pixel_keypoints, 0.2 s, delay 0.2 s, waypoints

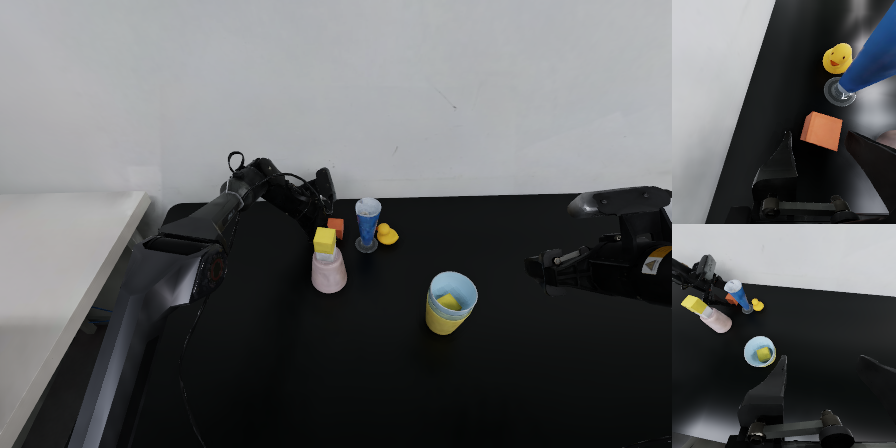R 308 51 461, -6 3 100, 99 -13 6, 83. L -16 7 793, 59 44 67, 19 73 -65, 69. Camera 629, -4 -66 -75

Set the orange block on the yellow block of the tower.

R816571499691564499764548500 L463468504502529501494483506
